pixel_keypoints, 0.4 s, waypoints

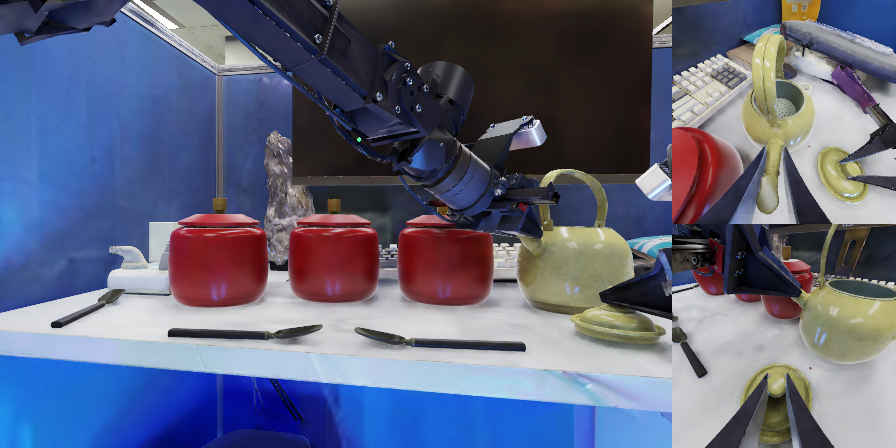R 264 67 406, -54 31 79, 82 -1 57, 19. L 219 10 503, 78 48 40, 44 2 -90, 20. Camera 116, 1 -100 -3

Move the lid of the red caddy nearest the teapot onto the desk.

R904571494768619485795610505 L617438500706520488668517511
